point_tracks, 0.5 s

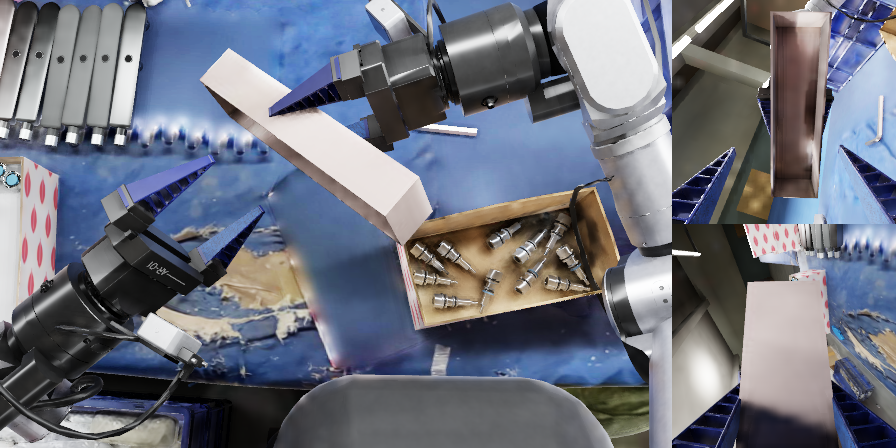R -43 -94 667, -95 22 21, 29 38 88, 72. L -98 -30 641, 80 -59 -3, 32 40 86, 103. Camera 865, -4 -19 -98
0: (410.6, 96.4, 0.641)
1: (274.7, 103.2, 0.626)
2: (307.0, 150.7, 0.707)
10: (131.6, 267.7, 0.644)
11: (260.0, 219.1, 0.694)
12: (200.2, 161.3, 0.588)

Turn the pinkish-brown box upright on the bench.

0: (410.6, 96.4, 0.642)
1: (282.6, 114.8, 0.645)
2: (300.4, 141.0, 0.690)
10: (143.5, 291.7, 0.645)
11: (274.3, 249.3, 0.692)
12: (221.4, 199.5, 0.584)
